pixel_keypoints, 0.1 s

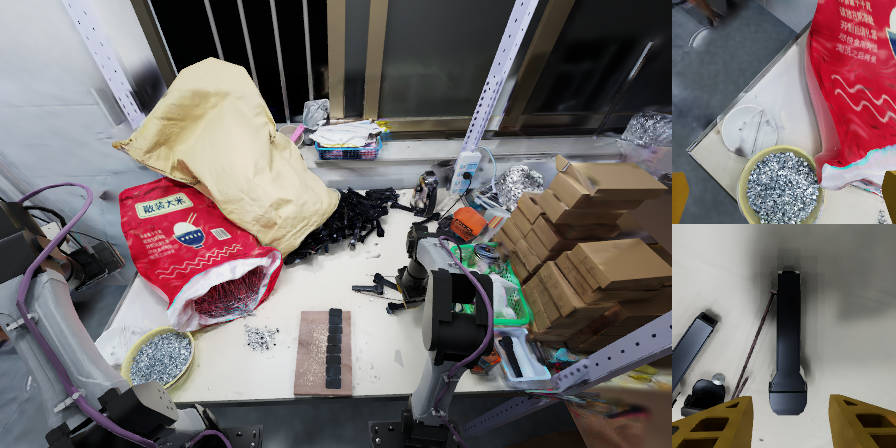R 206 216 843, -6 70 71, 20 71 -68, 34. L -498 104 559, -42 23 88, 72 -50 47, 93. Camera 827, -1 -69 -72

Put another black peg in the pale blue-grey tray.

R579575505567596509575624501 L220572500279555500213606500
